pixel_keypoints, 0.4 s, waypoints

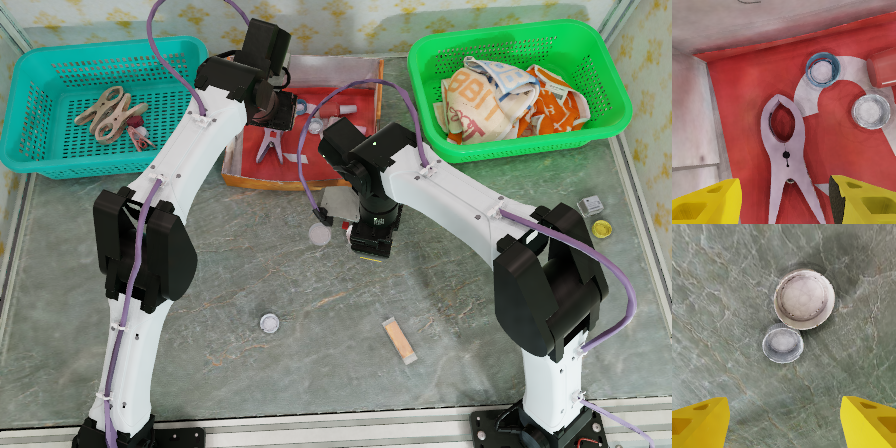R 68 13 842, 6 39 92, 24 -90 36, 56. L -118 -201 904, 2 -10 100, 98 18 0, 44. Camera 858, -1 -39 -92

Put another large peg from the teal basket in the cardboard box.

R544468511533548508545483511 L389280397433308407392287412
